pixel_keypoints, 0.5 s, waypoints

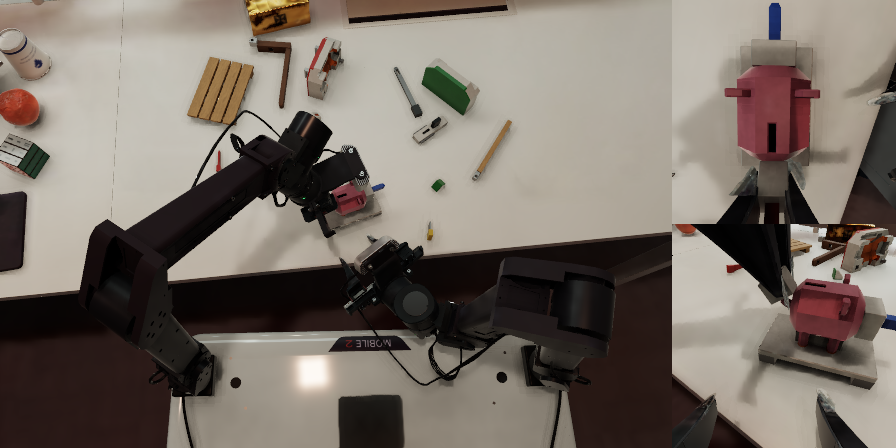R 42 52 888, -59 -59 54, 78 -60 20, 60. L -20 -40 880, 33 19 92, 36 88 -31, 18. Camera 902, -1 -33 -95

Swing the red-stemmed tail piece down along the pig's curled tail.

R566609500505565499540522501 L457445505490474505487460498
